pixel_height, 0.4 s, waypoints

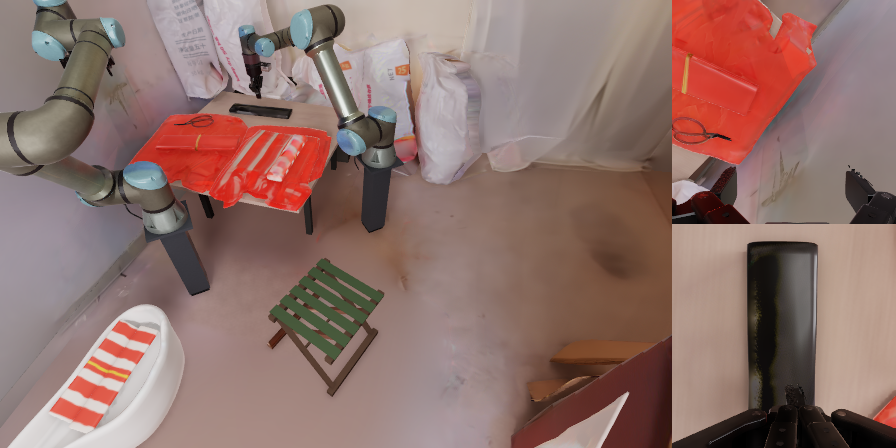R -401 857 1747, 1 100 -1, -21 0 -98, 0. L -846 537 1255, -19 89 41, -90 0 -43, 88. Camera 1372, 0 72 70, 100 1 0

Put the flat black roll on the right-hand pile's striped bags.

R259097506500500500540
